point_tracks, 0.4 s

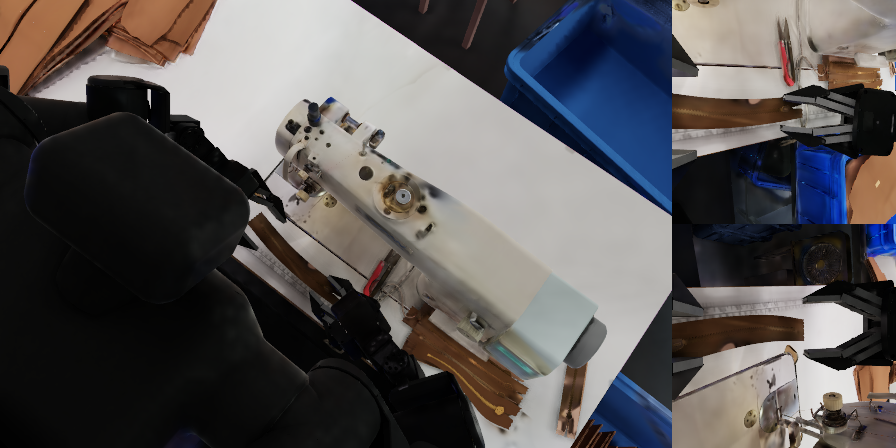R -15 111 1040, -53 -48 70, 76 -63 14, 31. L -115 10 1037, 50 66 56, -70 69 -19, 55. Camera 1093, 0 -26 -97
0: (368.4, 337.6, 0.956)
1: (314.5, 302.9, 1.036)
2: (338.6, 282.5, 1.043)
10: (219.9, 177.9, 0.970)
11: (248.0, 246.2, 1.030)
12: (281.5, 213.8, 1.044)

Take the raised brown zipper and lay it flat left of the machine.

0: (368.5, 337.6, 0.956)
1: (317.7, 300.0, 1.037)
2: (335.4, 285.1, 1.042)
10: (233.0, 190.7, 0.991)
11: (260.3, 255.1, 1.053)
12: (289.5, 227.9, 1.065)
